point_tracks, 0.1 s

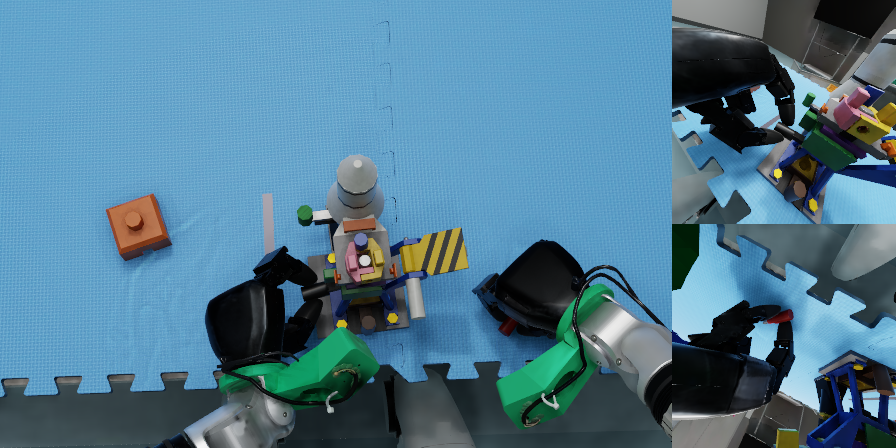R 197 102 1038, -1 32 95, -83 -52 17, 14, tips -2 72 132, -1 92 130, -43 38 56. L -29 72 991, 45 -19 87, 23 97 9, 15, tips 11 -76 131, 10 -94 131, -37 -38 67. Camera 1040, 0 -29 -96
0: (536.6, 288.4, 0.925)
1: (527.0, 324.6, 1.035)
2: (500.5, 308.1, 1.041)
3: (-0.002, 0.072, 0.132)
4: (-0.001, 0.092, 0.130)
5: (-0.043, 0.038, 0.056)
10: (248.9, 324.4, 0.886)
11: (312.7, 308.1, 0.993)
12: (305.0, 276.7, 0.990)
13: (0.011, -0.076, 0.131)
14: (0.010, -0.094, 0.131)
15: (-0.037, -0.038, 0.067)

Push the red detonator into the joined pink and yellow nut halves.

0: (536.7, 288.9, 0.925)
1: (521.6, 321.6, 1.037)
2: (505.9, 311.8, 1.040)
4: (-0.001, 0.093, 0.130)
10: (249.0, 324.5, 0.886)
11: (311.0, 301.7, 0.992)
12: (306.6, 283.5, 0.991)
